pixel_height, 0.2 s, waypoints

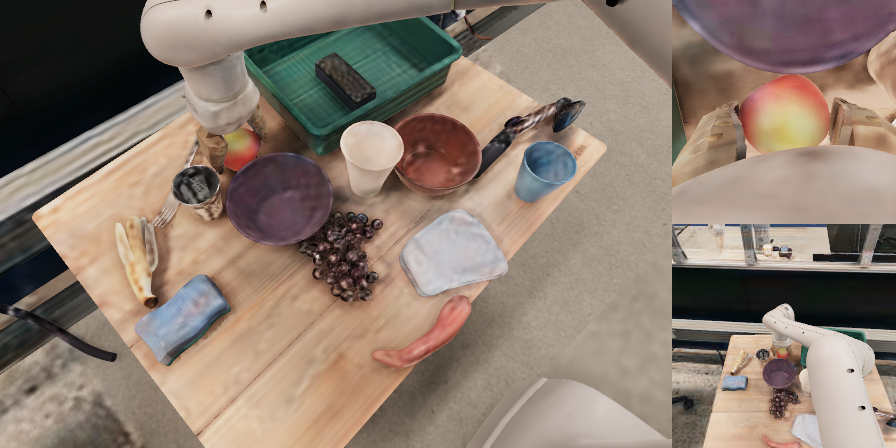R -157 583 435, 0 100 0, -77 0 -64, 72. Camera 616, 0 89 45, 100 0 0

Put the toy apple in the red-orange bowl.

R241150033500500500459
